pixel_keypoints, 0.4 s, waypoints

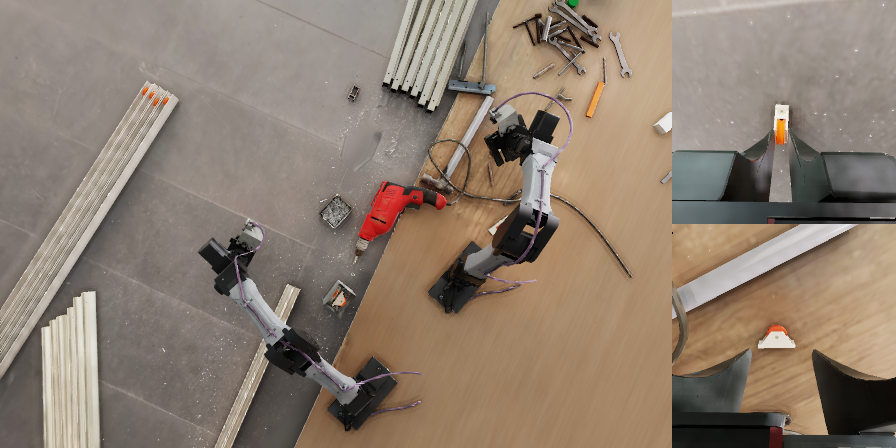R 493 -232 1401, -21 -38 90, 82 -56 -4, 70. L -299 94 1440, 0 -35 94, 87 47 18, 14. Camera 1449, 0 -4 -100

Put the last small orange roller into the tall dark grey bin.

R687399500651398500678370500 L391579421402549426395545426
